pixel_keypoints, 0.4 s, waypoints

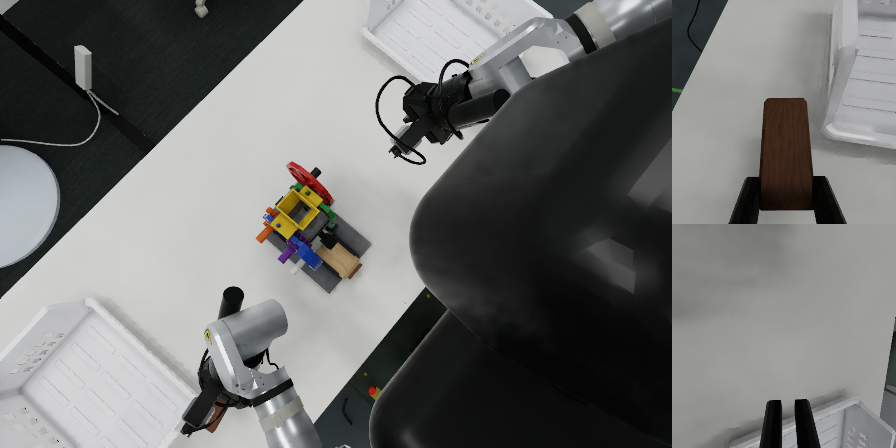R 159 -214 810, -39 -2 92, -69 -66 -31, 11. L -224 342 794, -31 70 64, -87 -48 11, 38. Camera 932, 0 -19 -98

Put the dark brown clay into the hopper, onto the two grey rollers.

R614323500580353499573339501 L411651462383672469408682497
